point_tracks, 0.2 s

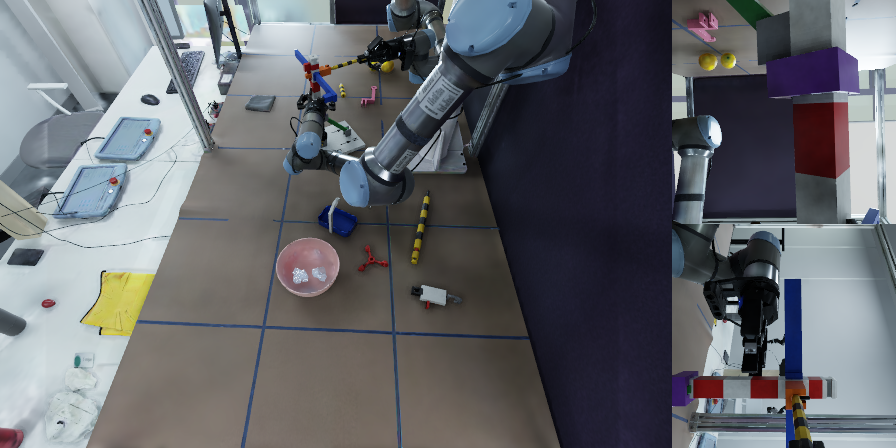R 96 -621 1255, -88 39 -26, -1 -57 -82, 12. L -63 -495 1247, 9 -81 58, -100 -6 7, 57. Camera 1016, -2 -58 -82
0: (388.3, 51.1, 1.285)
1: (361.1, 63.4, 1.268)
2: (361.6, 55.0, 1.241)
10: (315.2, 111.7, 1.178)
11: (308.9, 91.6, 1.250)
12: (329.3, 92.2, 1.245)

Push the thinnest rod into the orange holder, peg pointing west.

0: (387.9, 51.6, 1.286)
1: (360.9, 62.4, 1.264)
2: (361.2, 57.2, 1.247)
10: (315.2, 111.7, 1.178)
11: (308.9, 91.6, 1.250)
12: (329.4, 92.3, 1.245)
